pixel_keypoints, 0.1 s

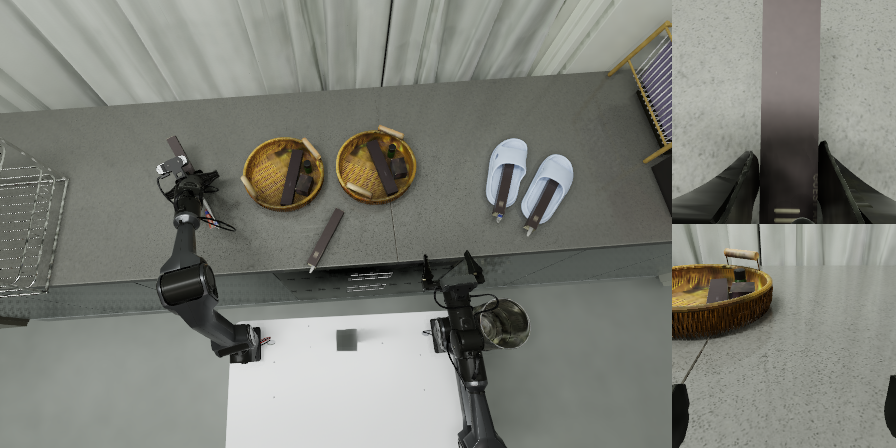R 290 85 952, -10 -88 46, 99 -11 1, 100. L -425 -136 1080, -31 -36 88, 89 -44 13, 27. Camera 1017, -3 -33 -94

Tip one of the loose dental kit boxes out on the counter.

L358427500366408499354416500
